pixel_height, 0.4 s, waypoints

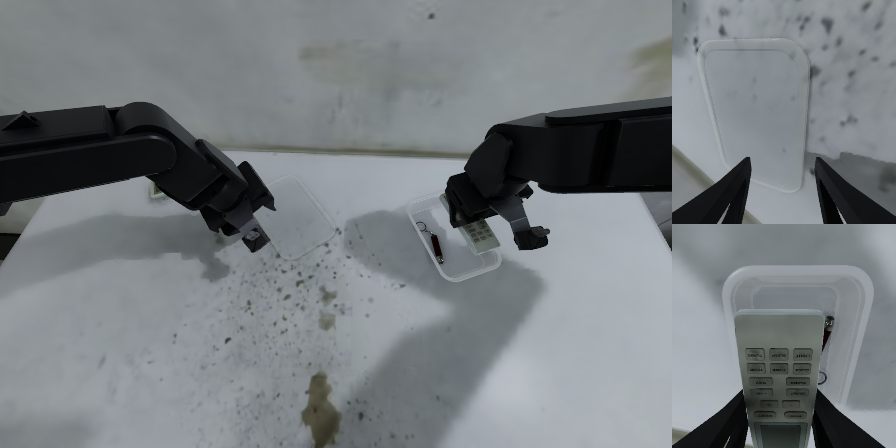R 223 427 262, 0 100 0, -95 0 -32, 43. L -131 447 279, 29 94 19, -78 35 -53, 48. Base. Camera 500, 1 86 50, 100 -1 0

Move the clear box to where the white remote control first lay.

R458226050499499501457 L260215054500500500502 B500500500
